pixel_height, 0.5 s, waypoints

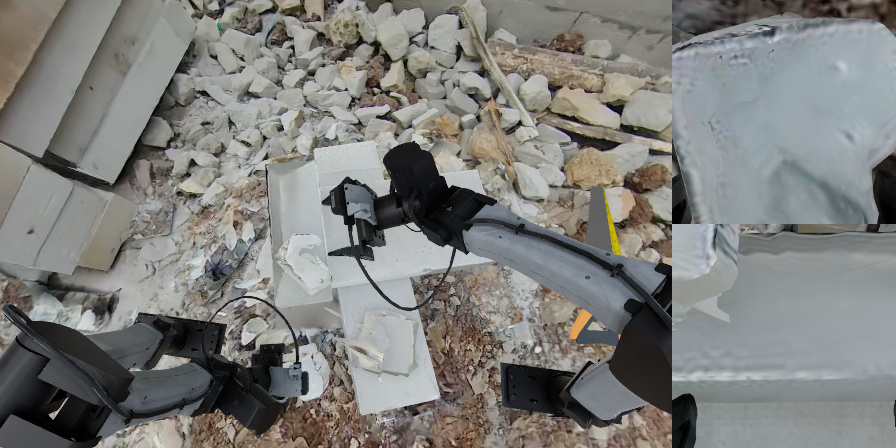R -47 545 184, -91 41 -10, -12 -4 99, 97. L -169 792 -91, 42 91 3, 7 1 -100, 89. Camera 822, -7 94 33, 100 7 0

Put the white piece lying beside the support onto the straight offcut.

R323228285502499502501 L286374038499500500459
